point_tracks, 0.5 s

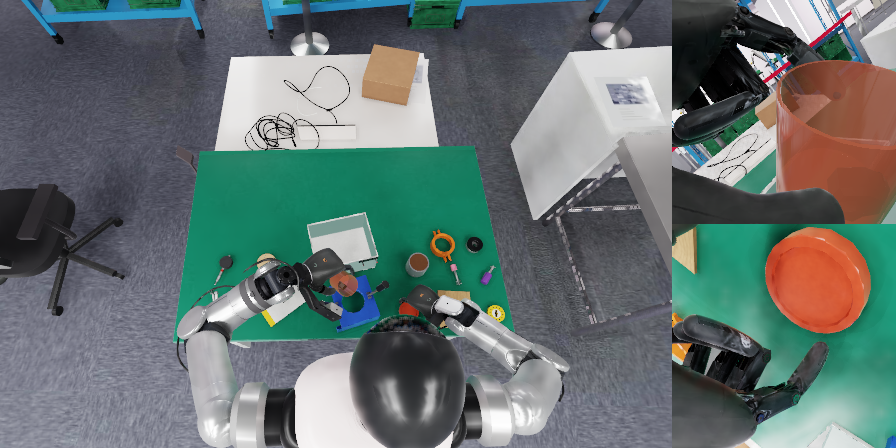R 268 308 1240, -2 45 89, -69 -65 31, 90, tips 36 96 143, 48 172 148, 30 99 79, 7 105 80, -18 110 73. L 15 170 1027, 21 31 93, -72 69 -7, 58, tips 85 -115 113, 94 -154 139, 48 -91 76, 27 -99 79, 11 -103 74. Camera 1287, -2 -42 -91
0: (419.9, 302.9, 1.132)
1: (424.1, 322.8, 1.223)
2: (400.3, 300.2, 1.257)
3: (0.036, 0.096, 0.143)
4: (0.048, 0.172, 0.148)
5: (0.030, 0.099, 0.079)
6: (0.007, 0.105, 0.080)
7: (-0.018, 0.110, 0.073)
10: (332.1, 275.1, 0.915)
11: (331.3, 291.7, 1.024)
12: (350.6, 272.9, 1.029)
13: (0.085, -0.115, 0.113)
14: (0.094, -0.154, 0.139)
15: (0.048, -0.091, 0.076)
16: (0.027, -0.099, 0.079)
17: (0.011, -0.103, 0.074)

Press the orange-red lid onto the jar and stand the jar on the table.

0: (418.8, 304.1, 1.143)
1: (415.3, 316.3, 1.244)
2: (407.0, 308.4, 1.256)
3: (0.036, 0.121, 0.126)
4: (0.047, 0.165, 0.149)
10: (332.1, 275.0, 0.915)
11: (336.4, 286.7, 1.026)
12: (345.6, 277.8, 1.028)
13: (0.086, -0.115, 0.113)
